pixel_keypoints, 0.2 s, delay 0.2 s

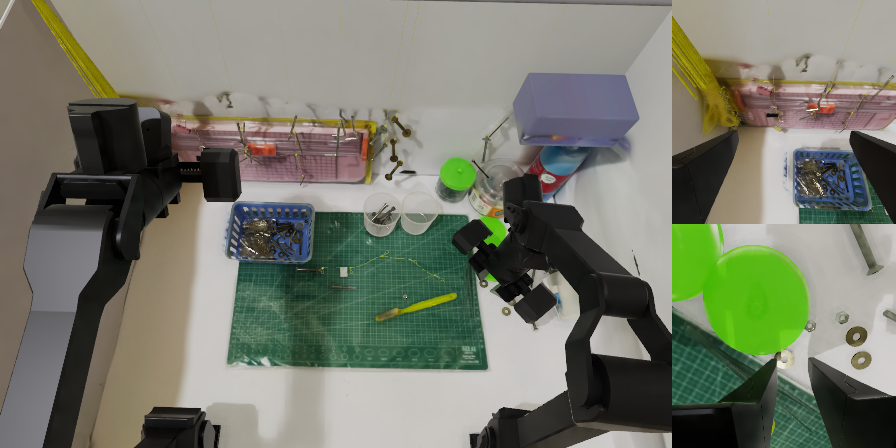R 277 107 802, 0 44 90, 59 72 -36, 22. L -210 -87 595, 0 -42 91, 100 1 0, 86. Camera 790, 0 -43 -90

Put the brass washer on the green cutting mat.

R674555508643580506658602508 L310450500
